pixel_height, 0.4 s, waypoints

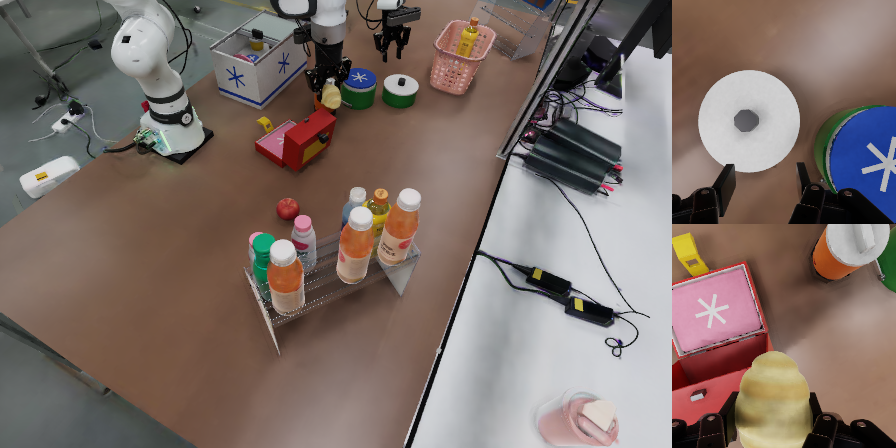R 12 657 954, 3 100 2, 84 -4 55, 57. L 245 727 1301, 13 98 -17, -90 4 -44, 55. Camera 877, 4 81 59, 100 -5 0

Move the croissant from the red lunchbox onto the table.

R350111186497499505460 L404069121506500509499
